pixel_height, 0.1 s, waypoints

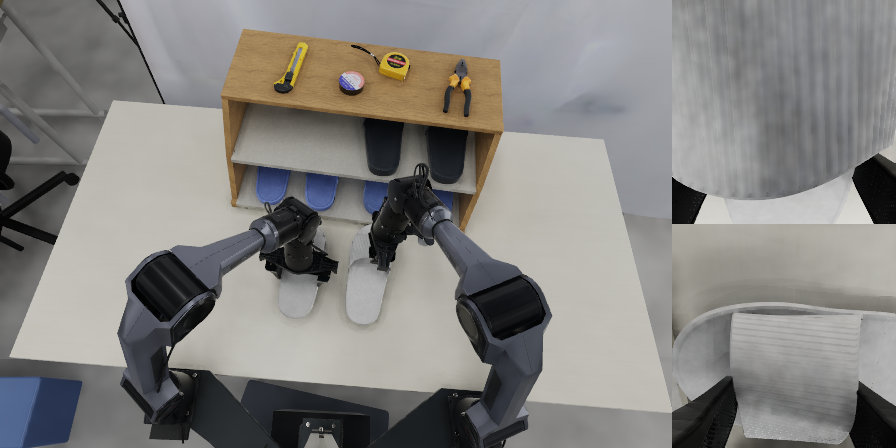R 114 809 318, -13 99 -6, -13 -8 -99, 60. L -57 847 261, -3 98 -18, 99 0 -17, 82. Camera 893, 3 91 42, 100 -3 0

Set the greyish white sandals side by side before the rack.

R376251066495501499460 L301277027501498500460
